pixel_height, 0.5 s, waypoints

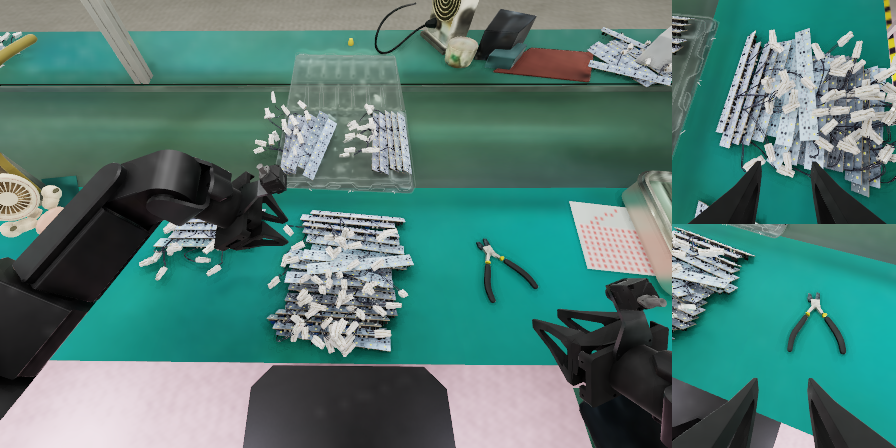R 289 419 87, -23 71 67, 94 0 33, 38. L -94 417 231, 63 77 5, 8 0 -100, 38. Base. Camera 544, -1 87 50, 100 1 0

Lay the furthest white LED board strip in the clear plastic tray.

R554323125500500500501 L280230128500500500501 B526500500
